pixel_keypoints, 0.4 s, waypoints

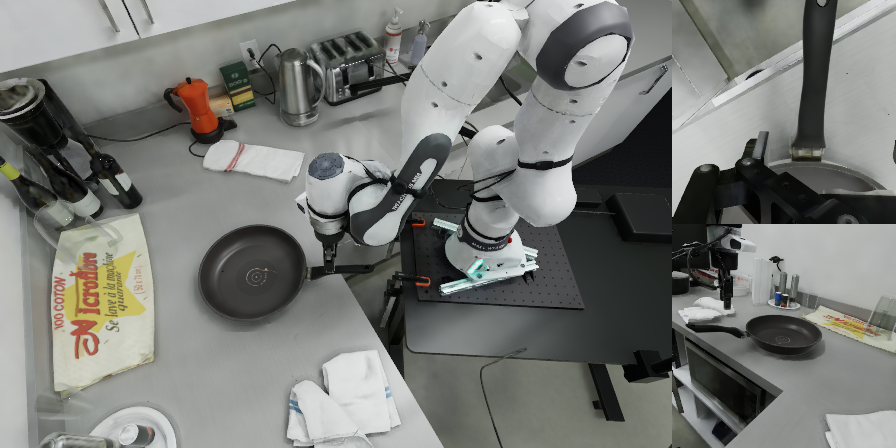R -14 86 948, 2 58 82, -3 82 -58, 85. Camera 1218, 0 -56 -83

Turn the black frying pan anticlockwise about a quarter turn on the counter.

R492512509495523509493574512
